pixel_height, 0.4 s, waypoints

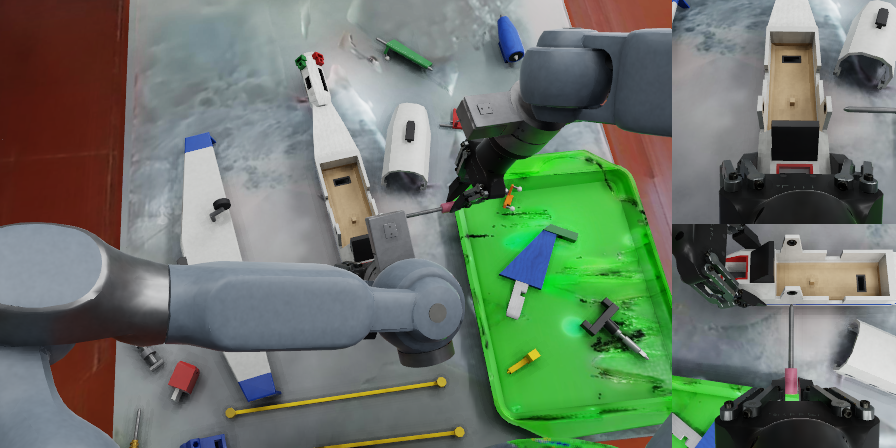R 172 825 399, -25 97 -6, -25 0 97, 13. L 45 867 327, -12 86 49, 97 0 25, 72. Camera 900, 0 91 41, 100 0 0

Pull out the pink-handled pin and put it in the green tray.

R452205075500500500487 L366260033500500500514
